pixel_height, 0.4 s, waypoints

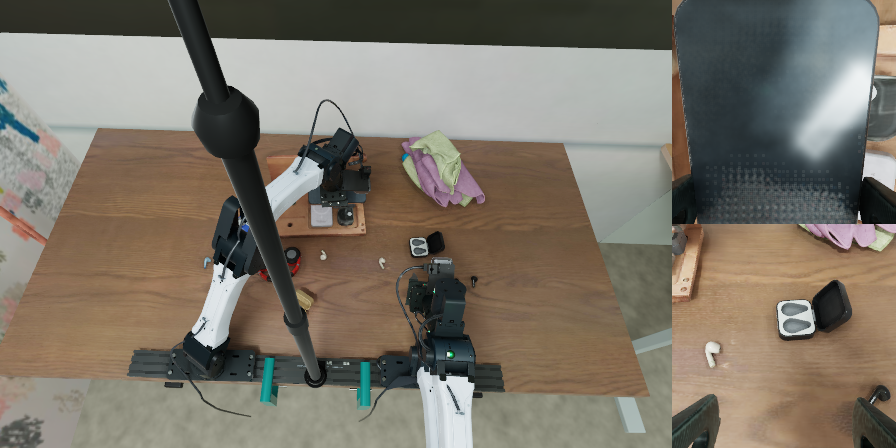R 231 854 338, 6 56 83, 100 -2 -6, 63. L 16 879 612, 16 92 36, 4 35 -93, 75. Camera 1001, 1 87 49, 100 -1 0

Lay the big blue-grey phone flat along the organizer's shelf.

R428279148500499500501 L337189110500500500459
